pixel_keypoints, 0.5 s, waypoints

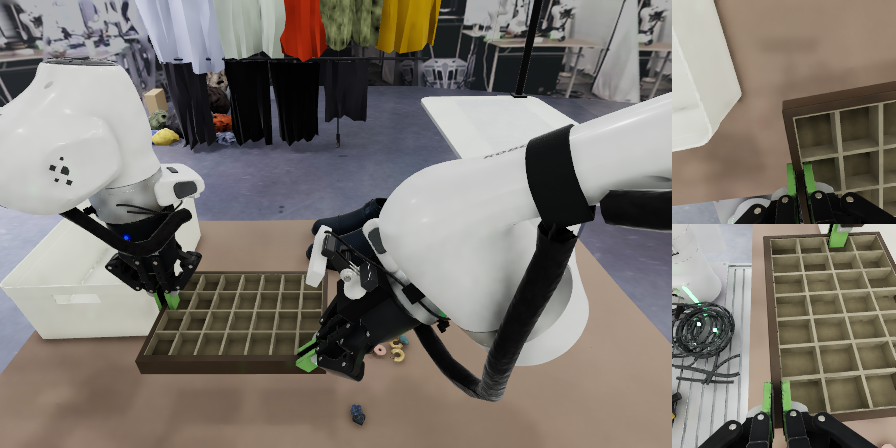R -35 174 499, -70 59 41, 0 -57 82, 10. L -258 117 585, 1 83 56, 100 -1 -1, 10. Camera 577, 0 -82 -57

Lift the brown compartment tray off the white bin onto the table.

R545716606483779606483760586 L335604596358681587347681587
